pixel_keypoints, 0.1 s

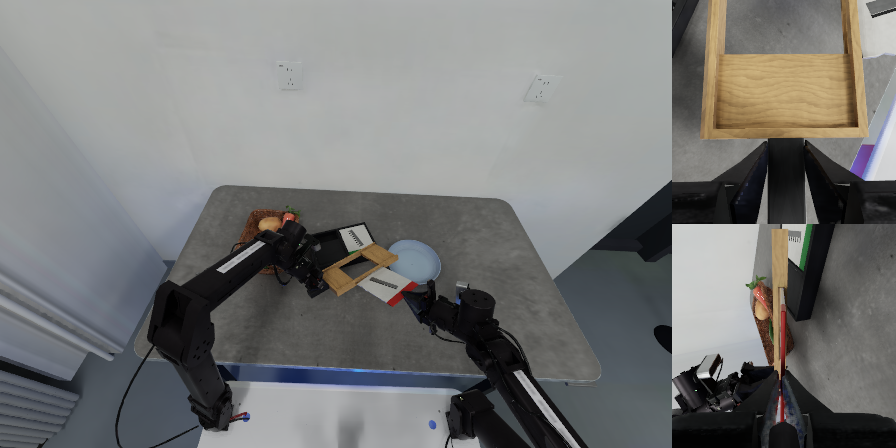R 180 184 710, -62 -26 74, 19 87 46, 3. L -39 174 794, 59 55 60, 53 30 -79, 26. Camera 851, 3 -67 -74

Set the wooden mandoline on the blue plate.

R607641503566601508567607503 L459561500488592513485587487
